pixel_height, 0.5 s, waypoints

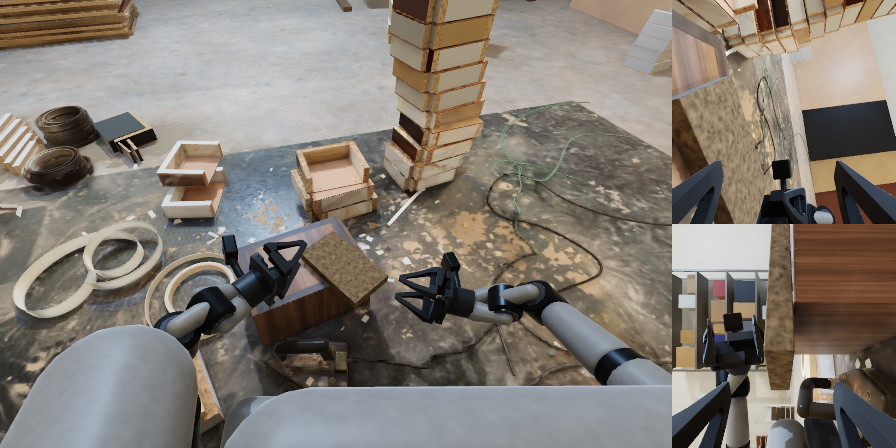R 133 585 376, -96 1 29, 2 100 0, 64. L -77 502 397, 66 11 75, 25 -96 -8, 69. Base. Camera 740, 0 72 69, 100 1 0

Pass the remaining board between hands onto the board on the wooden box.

R403288156500500500501 L294253243493484470496
